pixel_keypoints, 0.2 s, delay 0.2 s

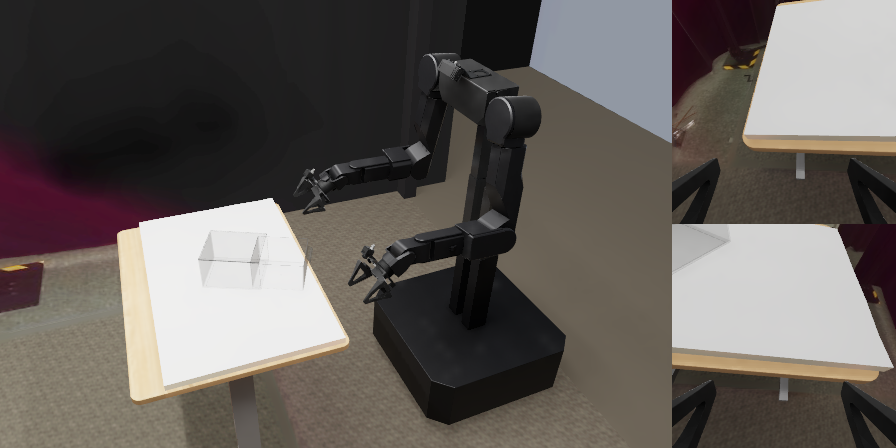R -126 -76 2129, -81 58 10, -37 -64 68, 99. L 67 193 1704, -76 65 -6, -41 -41 82, 99. Base. Camera 1208, 0 -83 -56

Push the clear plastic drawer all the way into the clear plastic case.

R492440500471484500460454500 B520497500
